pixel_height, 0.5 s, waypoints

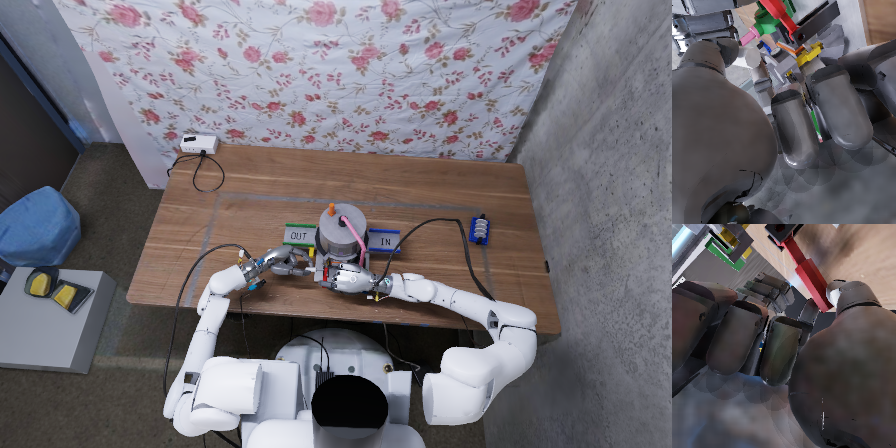R -9 1192 474, -60 70 37, 70 69 -18, 12, tips -54 -152 226, -53 -173 228, -21 -142 134, -1 -145 130, 17 -145 120. L -55 1141 506, 83 37 -41, 30 33 90, 11, tips -72 156 213, -72 178 214, -35 150 115, -15 151 116, 7 157 113. Camera 1264, 2 86 51, 100 -2 0

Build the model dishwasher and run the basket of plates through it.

R325284072500500501488t500500500i500500500m500500500r500500500 L310270123500500500489t500500500
